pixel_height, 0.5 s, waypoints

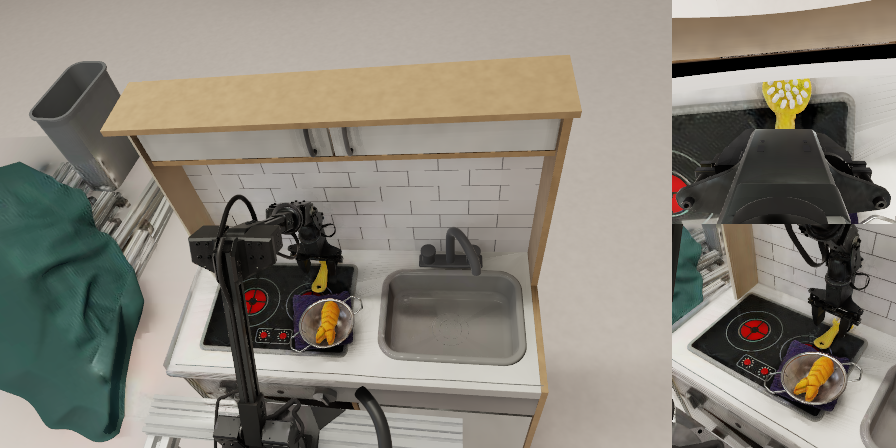R -172 825 580, 0 100 1, 98 0 -22, 44. Camera 915, -13 77 63, 99 17 0

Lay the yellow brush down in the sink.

R323273065500500500499
